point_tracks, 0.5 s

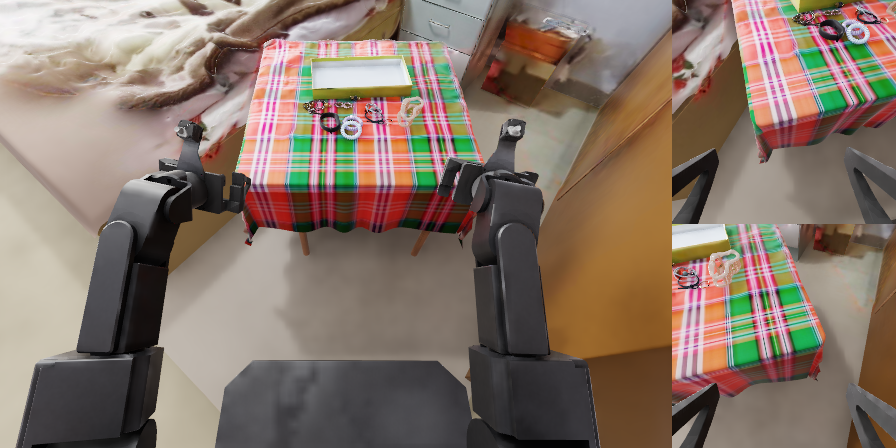R 264 -88 559, 19 -36 91, 97 22 -12, 99. L -215 -87 563, 19 -35 92, 97 21 -12, 100. Base. Camera 568, 0 -50 -86
0: (496.5, 194.2, 0.449)
1: (445.1, 170.9, 0.566)
2: (510.4, 183.5, 0.552)
10: (179.2, 194.4, 0.453)
11: (251.6, 184.0, 0.556)
12: (193.0, 171.8, 0.570)
base: (0.000, 0.000, 0.000)

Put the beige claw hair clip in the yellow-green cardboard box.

0: (496.5, 194.2, 0.449)
1: (445.1, 171.0, 0.566)
2: (510.3, 183.6, 0.552)
10: (179.3, 194.4, 0.453)
11: (251.7, 184.0, 0.556)
12: (193.2, 171.8, 0.570)
base: (0.025, 0.000, 0.000)
